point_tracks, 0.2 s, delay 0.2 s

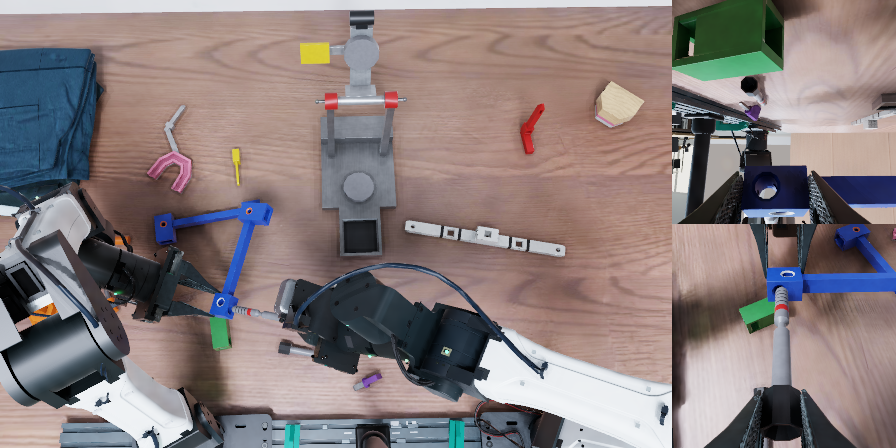R -49 127 738, -73 3 68, 25 -92 31, 16. L -181 113 809, 80 38 46, 23 -91 34, 31. Camera 891, 0 -33 -94
0: (369.9, 329.9, 0.657)
1: (295.0, 334.6, 0.733)
2: (302.6, 307.6, 0.744)
10: (128.1, 274.6, 0.754)
11: (214.9, 286.2, 0.818)
12: (203.9, 320.0, 0.801)

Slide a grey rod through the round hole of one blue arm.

0: (365.5, 327.1, 0.656)
1: (291.3, 325.1, 0.733)
2: (296.2, 308.7, 0.739)
10: (127.1, 275.0, 0.751)
11: (211.0, 295.8, 0.811)
12: (206.8, 309.3, 0.805)
